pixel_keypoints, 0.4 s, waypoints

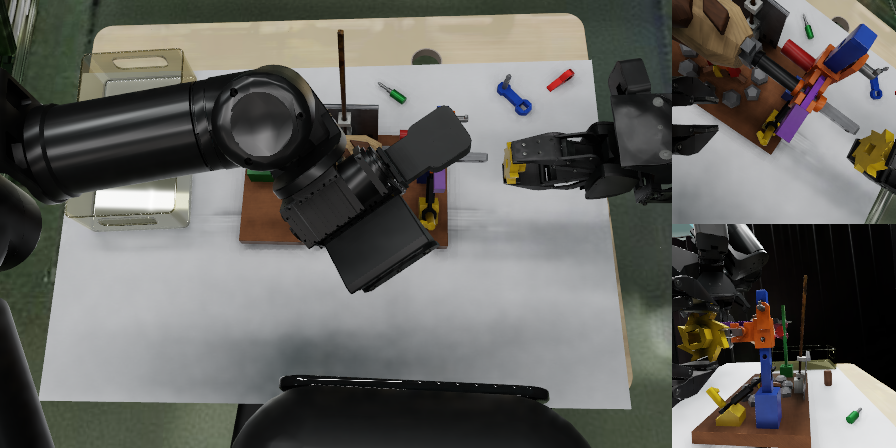R 216 -73 704, -99 3 10, 11 33 94, 45. L 49 -8 715, 25 6 97, 53 82 -19, 20. Camera 821, -6 -29 -96

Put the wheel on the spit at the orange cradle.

R770404504669393529666405468 L519478500550513500530469501
